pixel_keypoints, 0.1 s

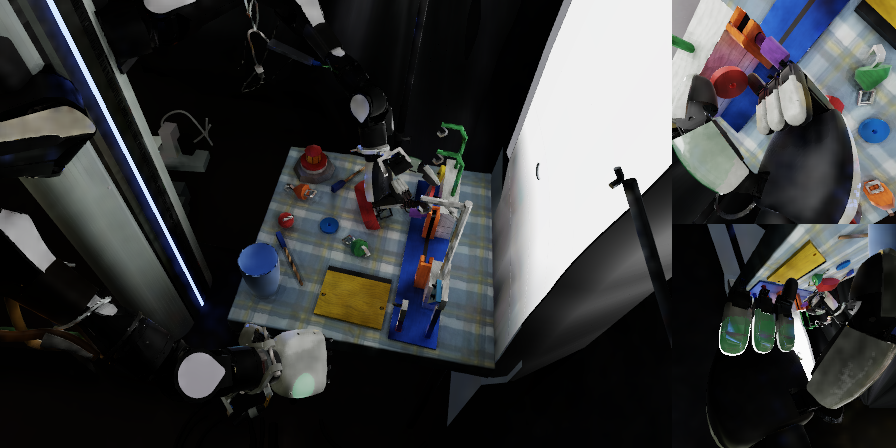R -95 188 740, -16 -43 89, -93 -23 -28, 65, tips 47 123 71, 58 37 85, 27 85 -4, 45 78 -12, 57 81 -32. L 202 -65 981, 92 19 35, -33 86 39, 41, tips 36 -106 74, 40 -42 81, 18 -76 6, 34 -76 -8, 48 -75 -21. Camera 815, 0 -61 -79

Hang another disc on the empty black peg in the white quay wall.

R447751500469675501416662499t500499500i500500500 L547441499590473497598445504t500500500
